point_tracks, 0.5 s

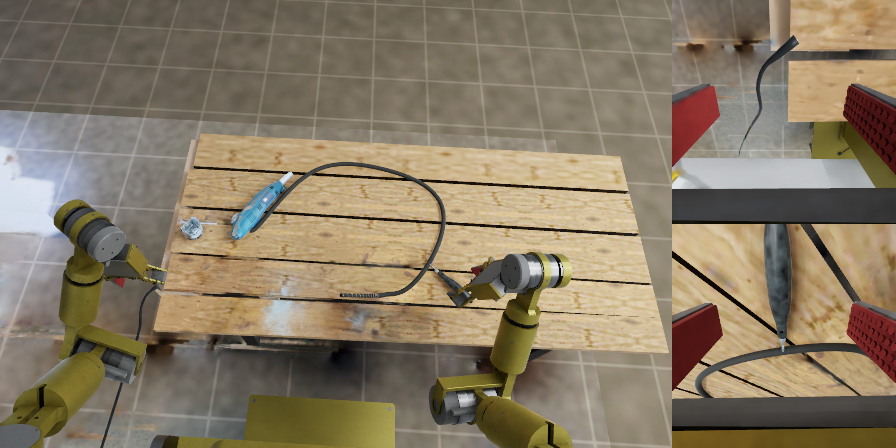R 316 150 1195, -24 19 95, -72 62 -30, 83. L -461 145 1131, -2 45 89, 100 6 0, 83. Camera 1196, 1 -45 -90
0: (488.0, 280.1, 1.081)
1: (475.1, 270.4, 1.211)
2: (448.7, 297.5, 1.180)
10: (123.0, 266.1, 1.024)
11: (163.6, 286.3, 1.131)
12: (120.3, 283.6, 1.131)

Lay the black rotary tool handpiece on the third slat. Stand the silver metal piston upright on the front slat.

0: (487.5, 281.0, 1.083)
1: (475.1, 271.9, 1.213)
2: (447.6, 297.6, 1.181)
10: (123.0, 266.0, 1.024)
11: (163.5, 286.3, 1.131)
12: (120.3, 283.5, 1.131)
